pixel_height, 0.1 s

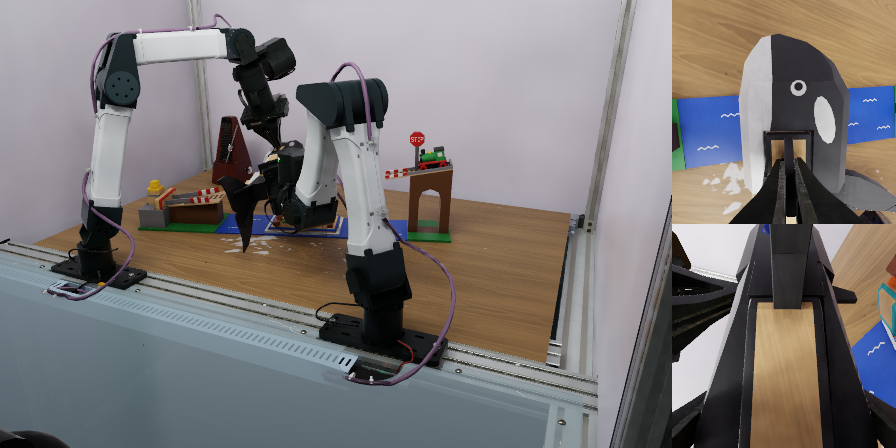R -136 353 1171, -32 0 95, 23 97 7, 63. L -138 293 1259, 25 91 32, 97 -21 -15, 5. Camera 503, 0 37 93, 100 0 0

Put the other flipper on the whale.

R272165179508499503488 L276149192485503509495
